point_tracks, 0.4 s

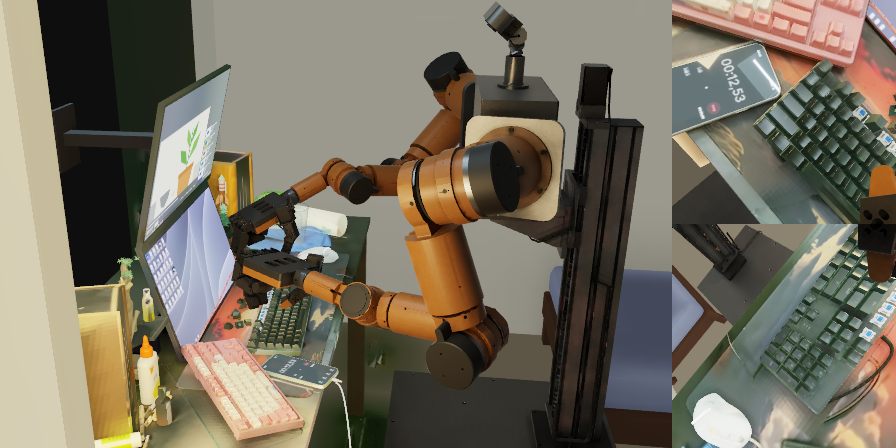R -172 104 1958, 34 93 15, 91 -29 -28, 56, tips -95 -73 150, -109 -130 150, -84 -147 148, -38 -90 42, -19 -109 34. L -154 187 1798, -9 86 50, -99 -12 5, 40, tips -96 76 147, -97 117 150, -73 133 147, -37 91 43, -18 109 35. Camera 873, 0 -94 -34
0: (253.3, 221.2, 1.940)
1: (256.7, 268.2, 1.969)
2: (283.0, 260.2, 1.947)
3: (-0.095, -0.073, 0.150)
4: (-0.109, -0.130, 0.150)
5: (-0.084, -0.147, 0.148)
6: (-0.038, -0.090, 0.042)
7: (-0.019, -0.109, 0.034)
10: (273.4, 260.2, 1.738)
11: (258.6, 300.8, 1.799)
12: (283.7, 304.1, 1.796)
13: (-0.096, 0.076, 0.147)
14: (-0.097, 0.117, 0.150)
15: (-0.073, 0.133, 0.147)
16: (-0.037, 0.091, 0.043)
17: (-0.018, 0.109, 0.035)

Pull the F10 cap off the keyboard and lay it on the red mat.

0: (255.8, 214.7, 1.945)
1: (256.4, 261.7, 1.974)
2: (282.8, 255.3, 1.953)
4: (-0.109, -0.130, 0.149)
5: (-0.083, -0.147, 0.148)
6: (-0.037, -0.090, 0.041)
10: (273.3, 260.2, 1.738)
11: (258.8, 300.8, 1.799)
12: (283.4, 304.1, 1.796)
14: (-0.098, 0.118, 0.150)
15: (-0.073, 0.134, 0.147)
16: (-0.037, 0.091, 0.042)
17: (-0.019, 0.109, 0.034)
